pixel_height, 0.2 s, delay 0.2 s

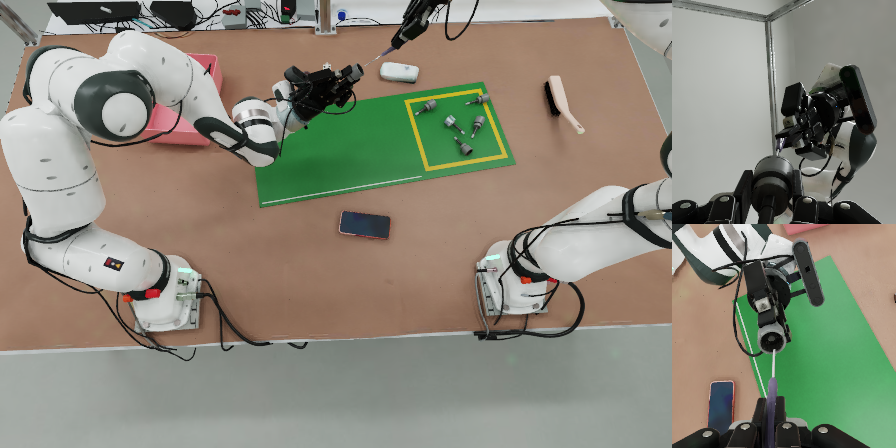R 142 562 611, -46 88 -13, 14 22 96, 10. L 44 651 599, 78 -62 11, -61 -79 -8, 32. Camera 1018, 1 95 31, 100 -1 0

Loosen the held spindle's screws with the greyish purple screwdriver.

R398041456500500500490 L352075365500500500468
